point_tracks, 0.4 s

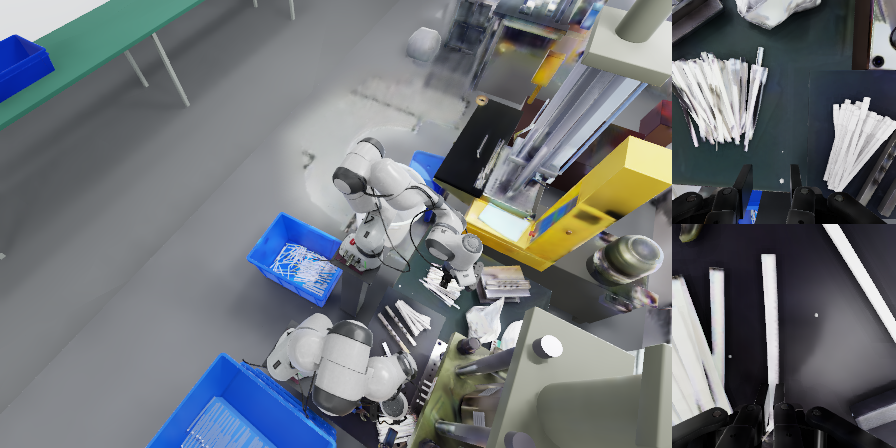R 250 741 1279, 20 50 84, 11 -87 48, 8. L 454 239 1322, 3 51 86, -51 75 -42, 33. Camera 1555, 0 -50 -87
0: (396.2, 405.5, 1.178)
1: (397.3, 409.7, 1.273)
2: (397.4, 401.9, 1.286)
10: (452.1, 269.9, 1.219)
11: (441.6, 286.0, 1.311)
12: (446.1, 275.6, 1.334)

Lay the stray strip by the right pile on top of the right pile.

0: (396.0, 402.6, 1.161)
1: (397.2, 406.0, 1.257)
2: (397.2, 400.2, 1.267)
10: (452.1, 269.8, 1.219)
11: (441.6, 285.9, 1.311)
12: (446.1, 275.6, 1.333)
